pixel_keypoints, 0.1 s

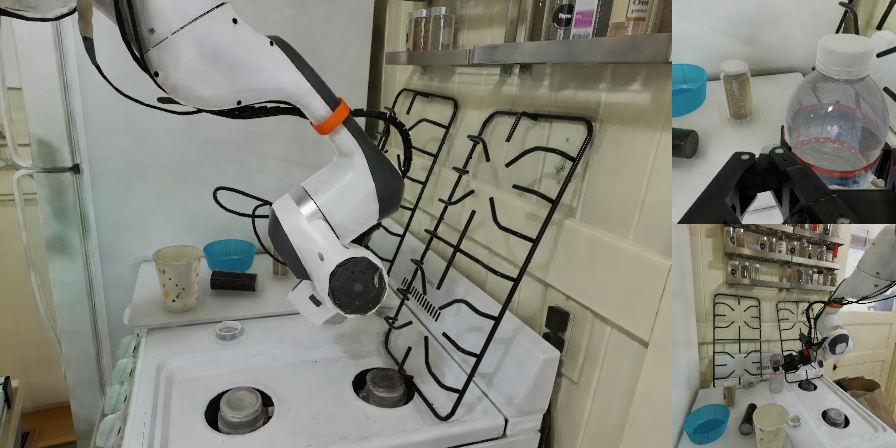R -6 68 861, -9 -1 100, 100 2 9, 56. Camera 460, 5 -95 -32

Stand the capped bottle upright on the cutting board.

R504561498489550501508551496
